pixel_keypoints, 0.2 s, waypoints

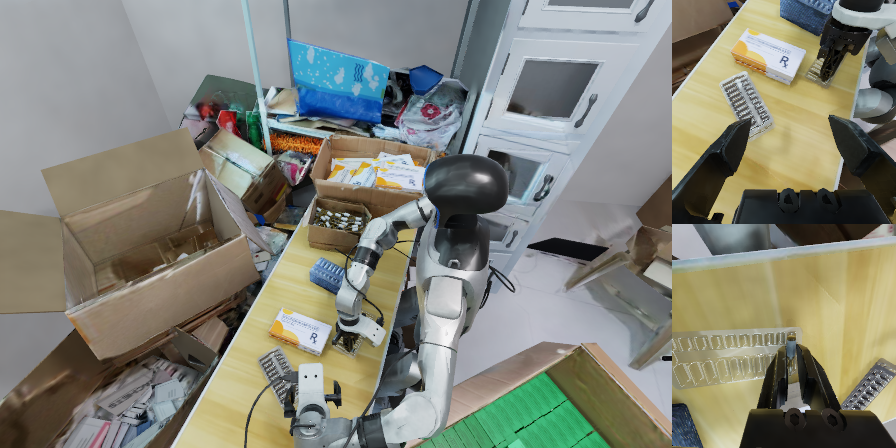R 37 324 918, 4 84 54, -48 49 -73, 9. L -48 358 766, -2 -6 100, 100 -5 2, 82. Camera 920, 0 -68 -74

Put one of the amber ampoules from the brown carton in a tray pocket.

R513636500517675503510691497 L476793501502740501454745500
